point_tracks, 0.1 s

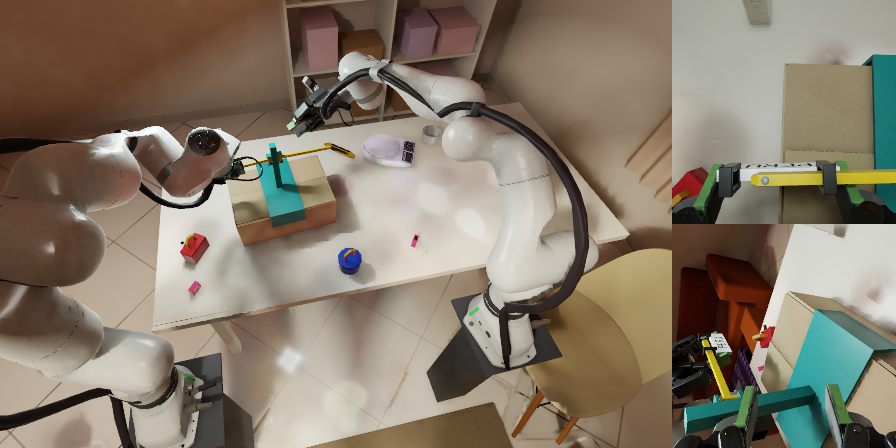R -141 -319 1233, -80 57 21, 34 13 93, 50. L -356 -138 1141, -19 14 97, 93 -30 22, 75. Camera 1084, 0 -59 -81
0: (322.4, 107.8, 1.209)
1: (289.9, 126.2, 1.201)
2: (299.0, 133.9, 1.266)
10: (217.9, 169.4, 1.025)
11: (237.8, 176.1, 1.152)
12: (207.7, 184.4, 1.131)

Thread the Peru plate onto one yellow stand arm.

0: (322.5, 107.7, 1.208)
1: (289.9, 126.2, 1.200)
2: (299.1, 133.9, 1.266)
10: (219.6, 169.3, 1.025)
11: (233.0, 177.6, 1.148)
12: (215.5, 182.4, 1.136)
